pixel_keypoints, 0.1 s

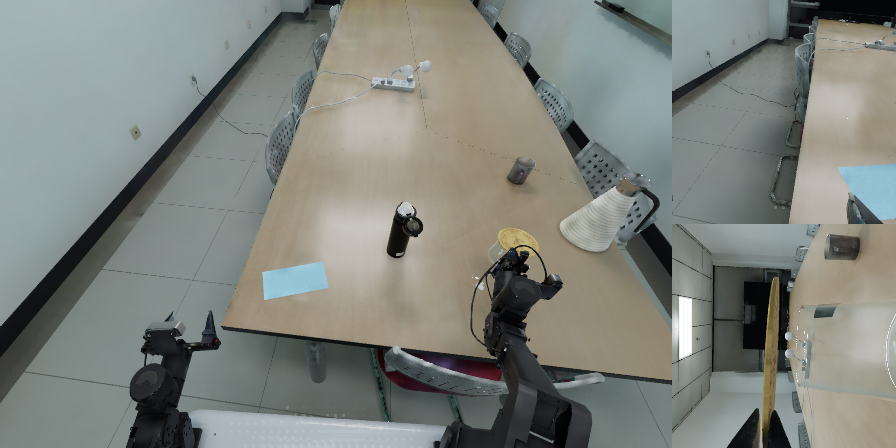R 447 73 764, 45 -65 62, -2 68 73, 3. L -354 225 732, -4 -73 68, 100 -5 1, 87. Camera 860, 1 -66 -75

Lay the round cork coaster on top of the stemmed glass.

R672593502677535503674540496 L340714500
